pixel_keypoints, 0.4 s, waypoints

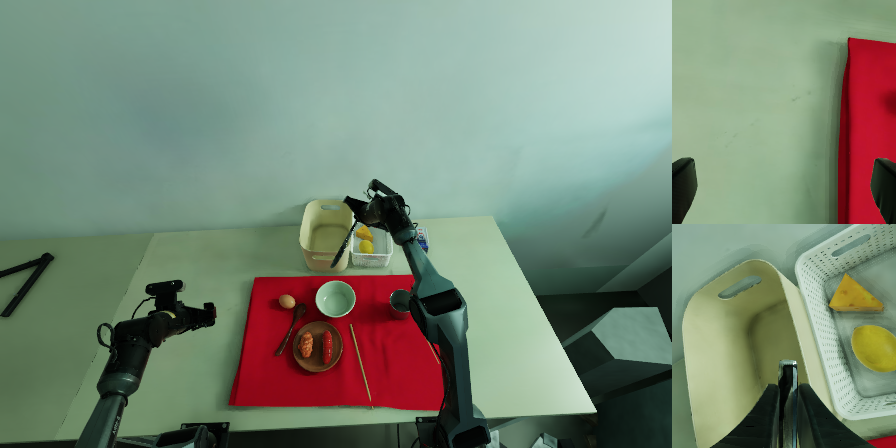R 76 -22 930, -25 9 96, 82 55 16, 10. L -368 230 754, -5 14 99, 99 -13 7, 100. Camera 920, -3 -66 -75

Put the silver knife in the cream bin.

R530466525516456519520461521 L333648500
